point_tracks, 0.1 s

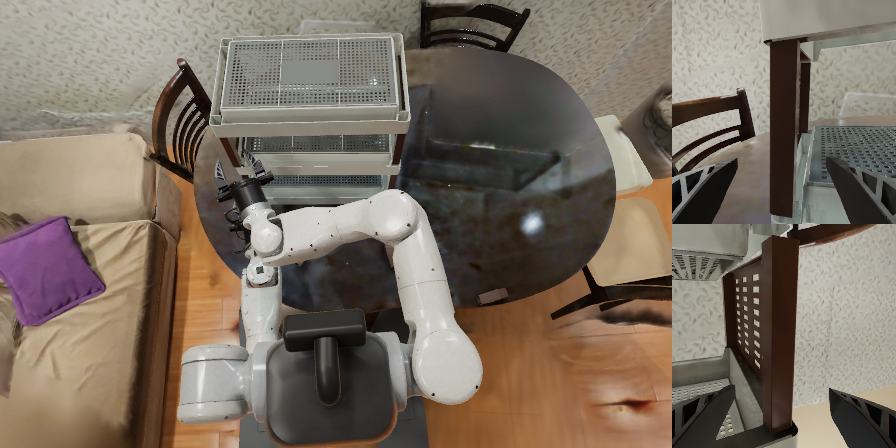R -260 -168 1027, -42 -85 31, -91 40 -13, 63. L -265 -80 1267, -20 -91 36, 98 -16 13, 63. Camera 1259, 0 -37 -93
0: (249.1, 196.9, 0.990)
1: (247.7, 150.8, 1.033)
2: (216.5, 163.3, 1.022)
10: (255.1, 233.9, 1.224)
11: (263.7, 196.0, 1.272)
12: (236.6, 200.2, 1.261)

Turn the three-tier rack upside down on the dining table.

0: (252.7, 202.4, 0.986)
1: (251.4, 156.0, 1.030)
2: (219.8, 168.7, 1.018)
10: (254.0, 239.5, 1.213)
11: (263.4, 201.2, 1.261)
12: (235.9, 205.0, 1.251)
